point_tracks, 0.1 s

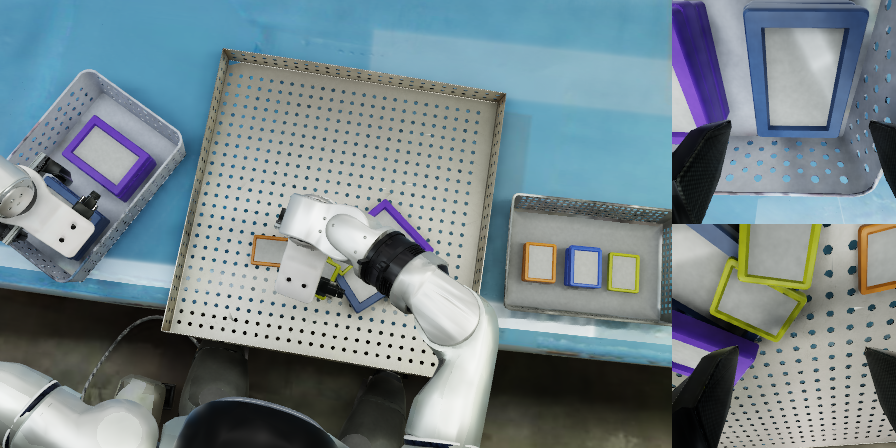R -15 9 926, 6 7 100, -94 -33 8, 72. L -371 -19 905, -11 11 99, -60 79 -15, 78. Camera 966, 0 -19 -98
0: (316.0, 224.9, 0.806)
1: (357.6, 242.7, 0.922)
2: (291.7, 219.3, 0.930)
10: (13.5, 195.7, 0.787)
11: (19.5, 239.7, 0.898)
12: (70.2, 179.6, 0.913)

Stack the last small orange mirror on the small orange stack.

0: (294.1, 233.0, 0.808)
1: (338.3, 244.5, 0.925)
2: (270.5, 227.3, 0.931)
10: (13.6, 195.7, 0.787)
11: (19.5, 239.7, 0.898)
12: (70.2, 179.5, 0.913)
